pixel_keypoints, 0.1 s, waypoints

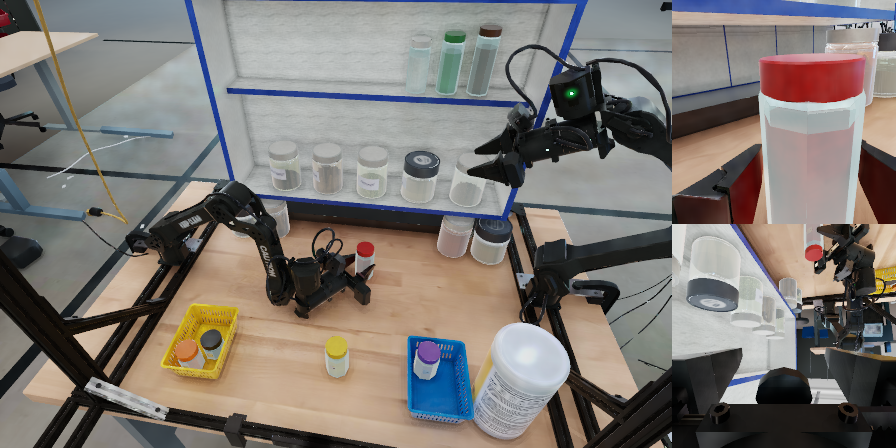R 277 -123 725, -77 15 62, -42 60 -68, 80. L 71 95 938, 76 -43 48, 65 50 -57, 47. Camera 740, -2 -75 -66

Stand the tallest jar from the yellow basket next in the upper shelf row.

R706382502642390505633430501 L490577477534548482522533471
